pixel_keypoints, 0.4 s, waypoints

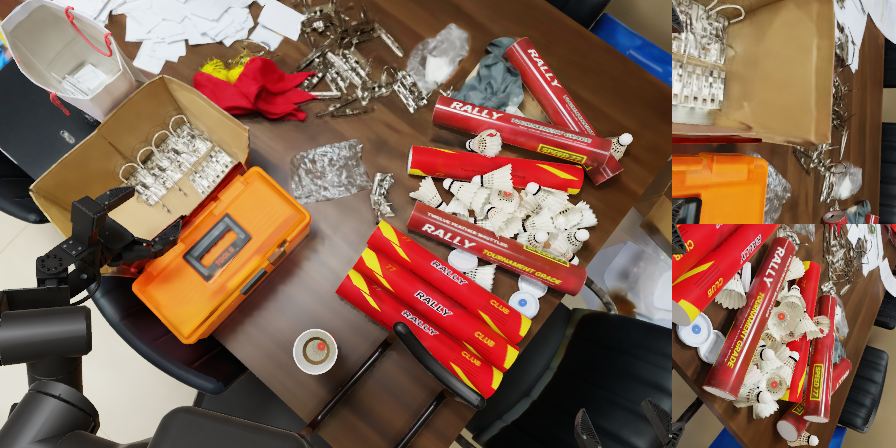R 472 295 875, -13 -72 68, 99 -15 4, 108. L -326 -41 964, 47 -53 71, 82 56 -13, 108. Camera 1169, 0 -21 -98

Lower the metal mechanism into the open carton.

R798721548741619518804620533
